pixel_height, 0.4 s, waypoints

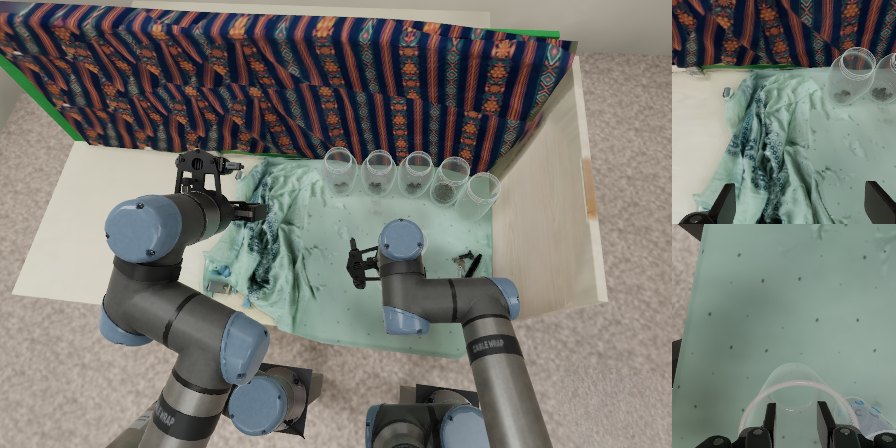R 75 921 199, 0 100 0, -14 0 99, 32. L -237 664 291, 5 88 47, 99 0 -11, 87. Camera 1097, -6 93 35, 100 6 0

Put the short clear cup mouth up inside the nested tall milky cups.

R405252224500500500501 L237206433500500500501
